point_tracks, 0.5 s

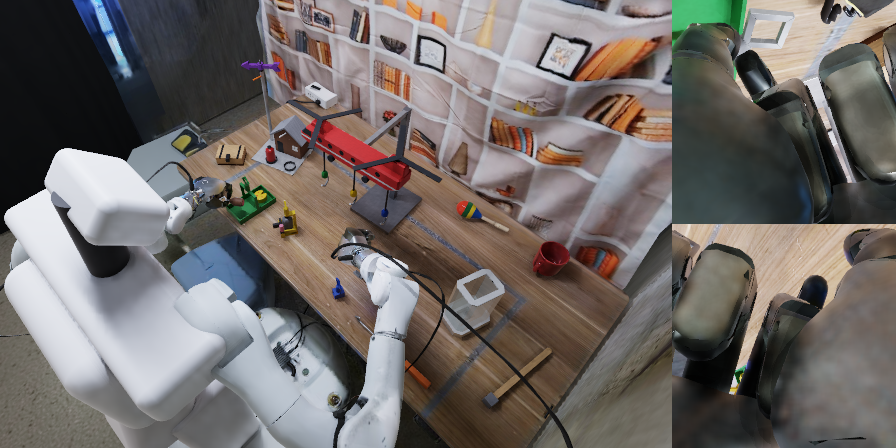R 72 75 1202, 45 -6 89, 73 60 -33, 21, tips -41 -145 241, -40 -174 241, -18 -139 143, 9 -133 147, 29 -139 138. L -368 -82 1457, 25 37 90, 6 -93 37, 4, tips -9 167 227, -12 178 227, 1 151 133, 23 148 131, 42 154 122. Camera 1185, 0 -60 -80
0: (343.1, 256.0, 1.095)
1: (356.0, 246.0, 1.209)
2: (367.0, 255.0, 1.195)
3: (-0.041, -0.145, 0.241)
4: (-0.040, -0.174, 0.241)
5: (-0.018, -0.139, 0.143)
6: (0.009, -0.133, 0.147)
7: (0.029, -0.139, 0.138)
10: (211.2, 184.5, 1.349)
11: (229.5, 197.1, 1.461)
12: (228.4, 203.5, 1.453)
13: (-0.009, 0.167, 0.227)
14: (-0.012, 0.178, 0.227)
15: (0.001, 0.151, 0.133)
16: (0.023, 0.148, 0.131)
17: (0.042, 0.154, 0.122)

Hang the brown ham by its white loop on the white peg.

0: (343.0, 256.0, 1.095)
1: (355.6, 245.7, 1.209)
2: (367.2, 255.3, 1.195)
3: (-0.041, -0.146, 0.241)
4: (-0.040, -0.174, 0.240)
10: (201.8, 186.3, 1.347)
11: (221.7, 193.1, 1.462)
12: (219.6, 198.5, 1.460)
